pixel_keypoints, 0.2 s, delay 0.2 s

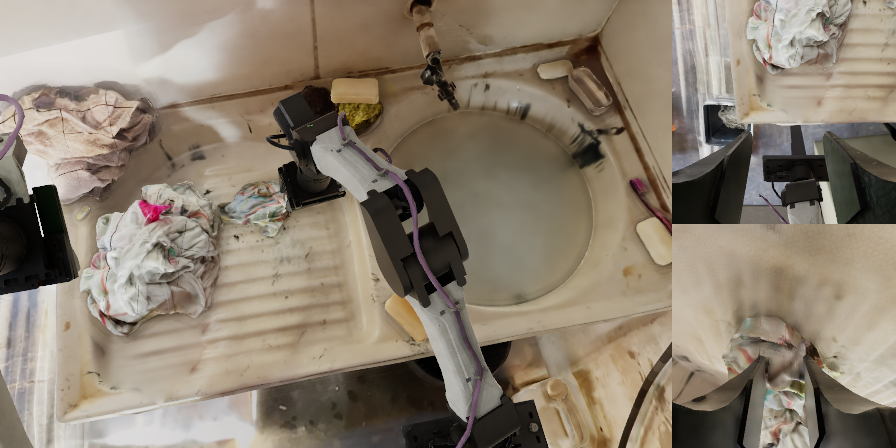R -84 -45 1069, -14 29 95, 30 92 -24, 28. L -332 47 666, -8 -9 99, 98 -17 7, 57. Camera 946, 0 -40 -92

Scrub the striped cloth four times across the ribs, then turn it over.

R473498468468526469476552467 L159592500247552500175571500
